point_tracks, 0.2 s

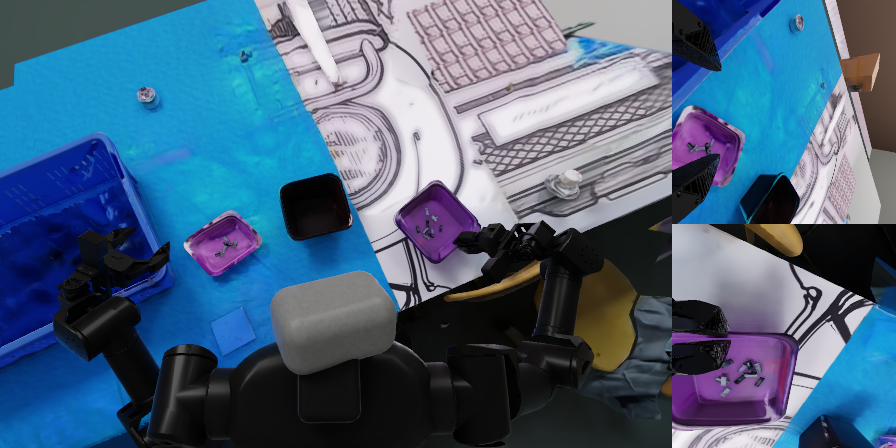R 339 54 1297, -51 6 86, -59 -76 -29, 3. L -445 24 1137, 33 -53 78, 92 36 -15, 92. Camera 1323, -1 -31 -95
0: (491.1, 242.1, 1.194)
1: (459.1, 246.2, 1.300)
2: (455.0, 240.2, 1.294)
10: (120.8, 263.1, 1.043)
11: (174.5, 242.2, 1.128)
12: (134.9, 225.7, 1.145)

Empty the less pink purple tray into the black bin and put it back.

0: (480.1, 232.1, 1.157)
1: (449.2, 237.5, 1.265)
2: (445.0, 232.3, 1.259)
